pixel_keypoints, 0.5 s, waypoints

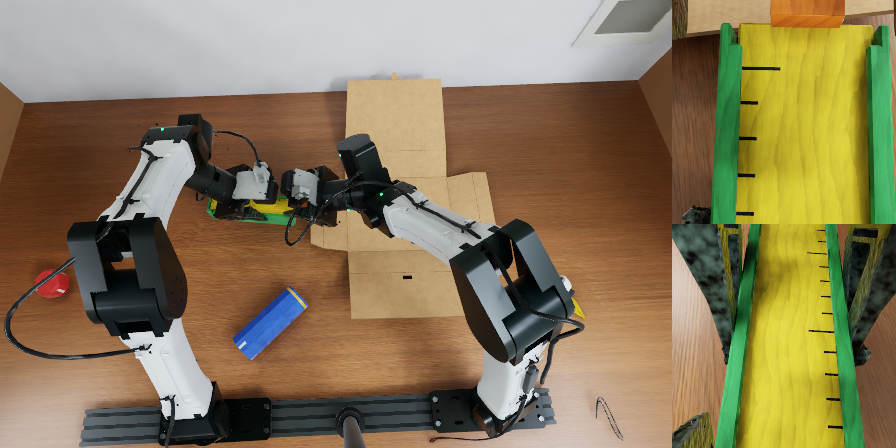R -89 -45 745, -88 7 46, 7 -96 27, 49. L -149 -35 783, 59 33 74, -9 94 -34, 47. Camera 797, -1 -37 -93

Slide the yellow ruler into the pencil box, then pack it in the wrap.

R539466488482502491486449498 L395426464441480477444441470
